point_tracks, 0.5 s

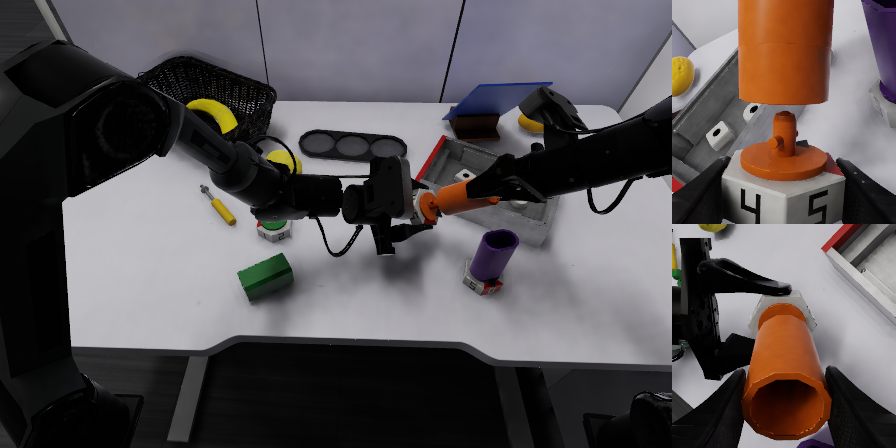R 201 -46 533, -60 18 78, 80 4 60, 42. L 131 -25 613, 89 2 46, 6 98 -16, 56. Camera 536, -1 -63 -77
0: (581.3, 163.4, 0.439)
1: (471.5, 187.9, 0.514)
2: (497.9, 192.2, 0.552)
10: (353.4, 204.2, 0.558)
11: (422.8, 231.9, 0.607)
12: (418.2, 184.1, 0.619)

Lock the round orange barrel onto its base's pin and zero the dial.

0: (572.7, 168.0, 0.447)
1: (474.6, 192.3, 0.534)
2: (483.0, 193.5, 0.546)
10: (353.2, 204.1, 0.558)
11: (421.5, 218.7, 0.610)
12: (419.3, 196.6, 0.616)
